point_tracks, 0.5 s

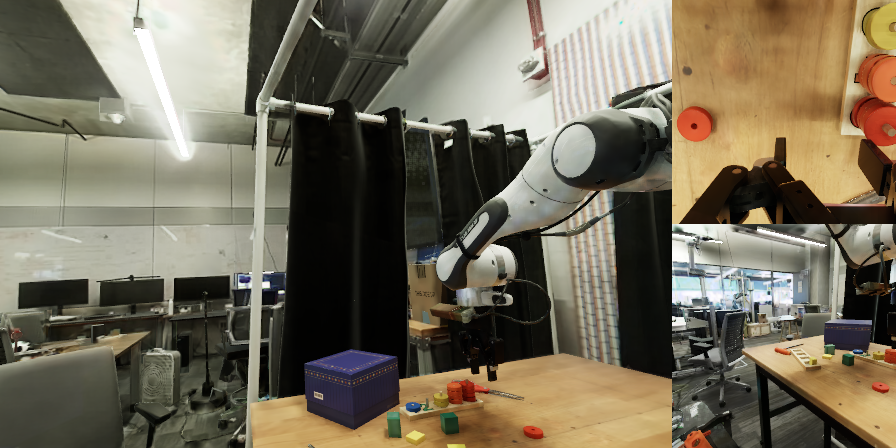R 370 377 825, 5 99 -15, -28 16 95, 53. Camera 369, -5 -99 14
0: (477.9, 324.7, 0.843)
1: (493.9, 378.2, 0.790)
2: (473.3, 370.1, 0.860)

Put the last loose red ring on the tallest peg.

0: (512.0, 334.8, 0.750)
1: (533.1, 396.0, 0.698)
2: (506.0, 385.5, 0.767)
